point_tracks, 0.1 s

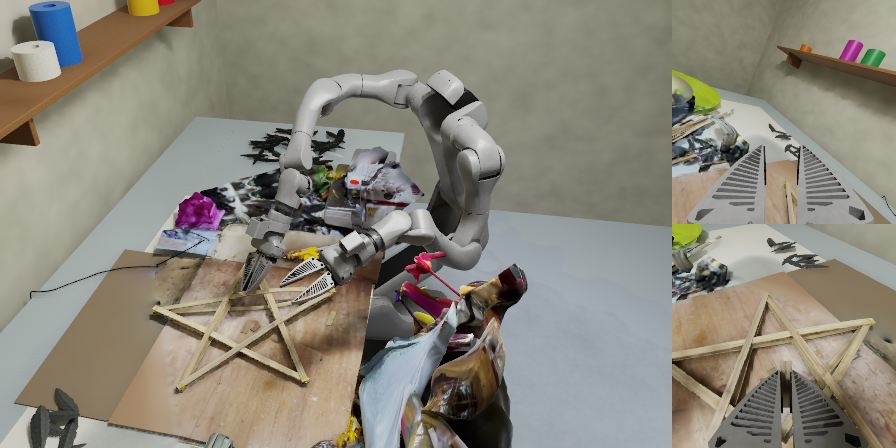R -257 185 1732, -41 91 1, -77 -36 54, 11. L -109 165 1452, -80 46 -37, -58 -74 34, 43. Camera 1247, 0 -83 -56
0: (264.6, 250.2, 1.730)
1: (251.3, 290.0, 1.724)
2: (244.0, 285.6, 1.740)
10: (330.9, 267.4, 1.496)
11: (283.9, 281.6, 1.463)
12: (298.3, 301.8, 1.441)

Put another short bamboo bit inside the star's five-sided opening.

0: (260.2, 263.1, 1.740)
1: (246.0, 302.5, 1.729)
2: (239.1, 298.4, 1.744)
10: (330.9, 267.5, 1.496)
11: (283.8, 281.5, 1.463)
12: (298.5, 302.0, 1.441)
